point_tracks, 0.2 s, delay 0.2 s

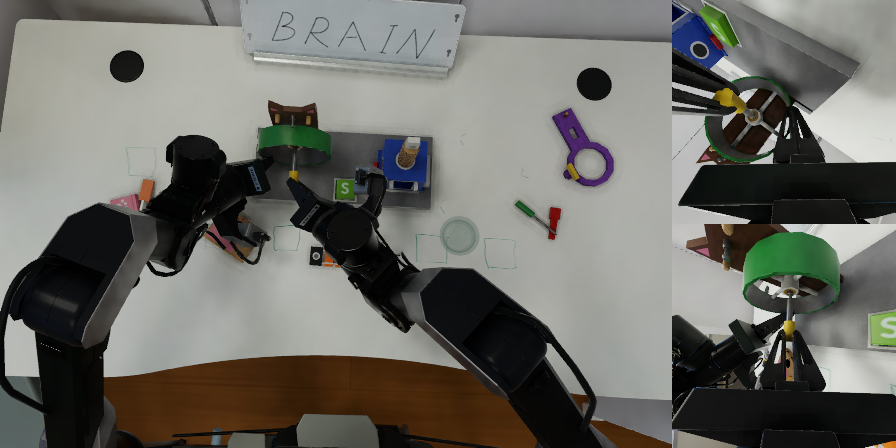R -59 -57 889, -58 -65 49, 52 17 84, 14. L -110 -98 928, 52 -44 73, -80 5 60, 3. Camera 951, 0 -17 -99
0: (343.3, 239.2, 0.830)
1: (290.3, 183.7, 0.875)
2: (303.2, 188.6, 0.903)
10: (214.9, 192.6, 0.840)
11: (260.7, 162.6, 0.935)
12: (271.4, 161.0, 0.921)

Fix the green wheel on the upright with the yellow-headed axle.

0: (343.3, 235.8, 0.831)
1: (292.9, 181.5, 0.881)
2: (300.5, 184.5, 0.898)
10: (214.7, 192.7, 0.841)
11: (261.3, 162.5, 0.934)
12: (270.5, 161.1, 0.922)
